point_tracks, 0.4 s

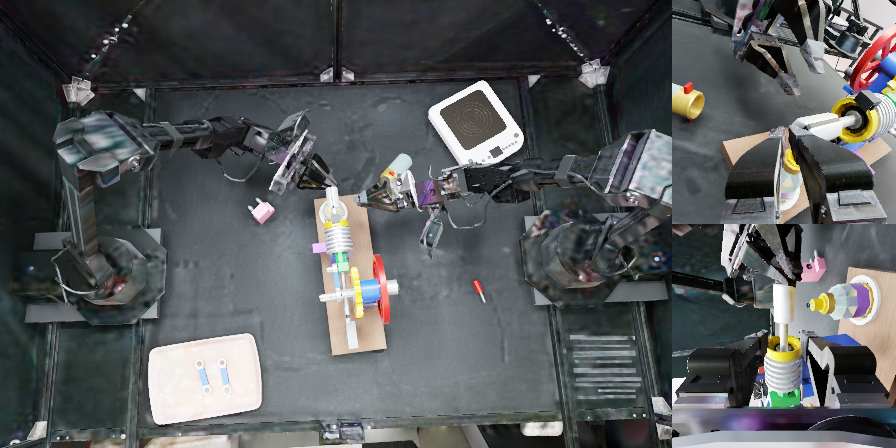R 48 -43 960, -95 20 22, 26 19 95, 27. L -11 -79 987, 87 50 5, -37 70 -61, 0. Camera 1053, 0 -23 -97
0: (423.3, 187.8, 0.933)
1: (358.5, 198.4, 0.938)
2: (363.7, 204.1, 0.982)
10: (277.2, 153.6, 0.981)
11: (328.4, 187.5, 0.981)
12: (332.2, 180.9, 0.993)

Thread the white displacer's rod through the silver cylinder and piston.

0: (423.2, 187.8, 0.933)
1: (358.4, 198.3, 0.938)
2: (363.7, 204.1, 0.982)
10: (276.5, 160.0, 0.974)
11: (328.0, 194.4, 0.974)
12: (331.8, 187.6, 0.986)
